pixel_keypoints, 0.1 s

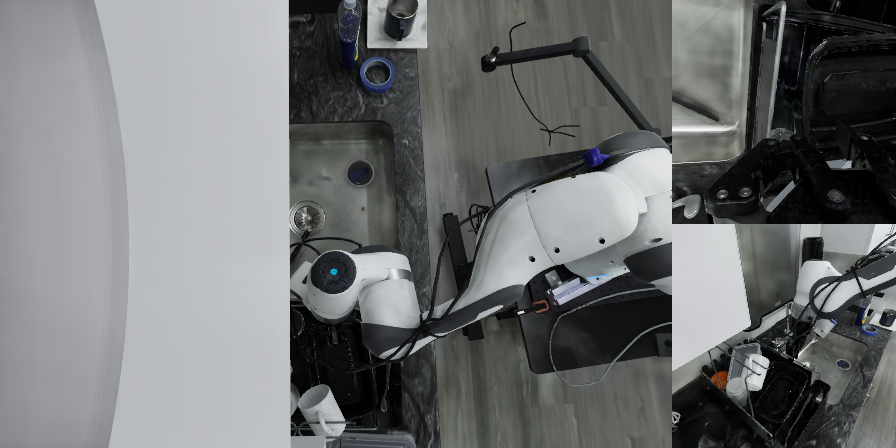R -13 219 963, -3 42 91, 15 90 -41, 35. Camera 1205, -1 -18 -98

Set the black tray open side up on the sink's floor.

R496625508494624509498663506
